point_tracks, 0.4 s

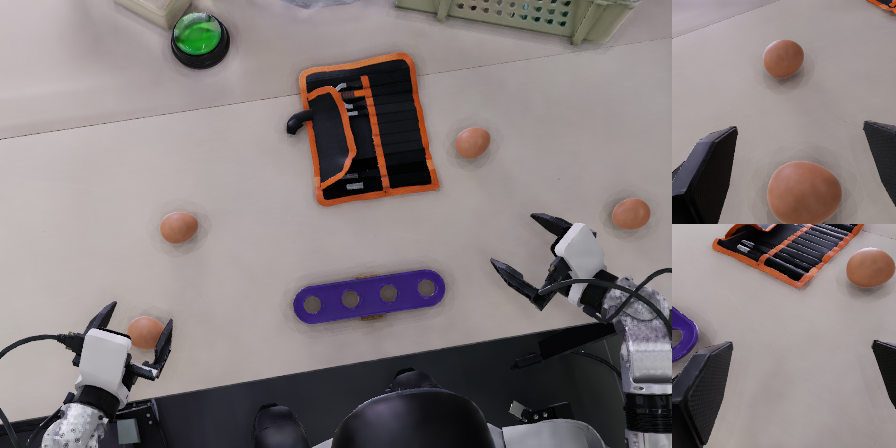R 238 23 895, -68 -49 55, 69 -69 23, 81. L -246 118 857, 24 -73 64, 95 30 -1, 71. Camera 933, 0 -28 -96
0: (599.5, 290.9, 0.828)
1: (493.6, 268.3, 0.883)
2: (541.8, 214.8, 0.906)
10: (96.0, 403.9, 0.780)
11: (174.5, 328.8, 0.857)
12: (105.7, 307.1, 0.858)

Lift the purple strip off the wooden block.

0: (586.7, 287.5, 0.827)
1: (478.6, 280.3, 0.875)
2: (516.5, 217.5, 0.900)
10: (132.8, 389.0, 0.783)
11: (220.5, 331.1, 0.859)
12: (159.5, 296.0, 0.865)
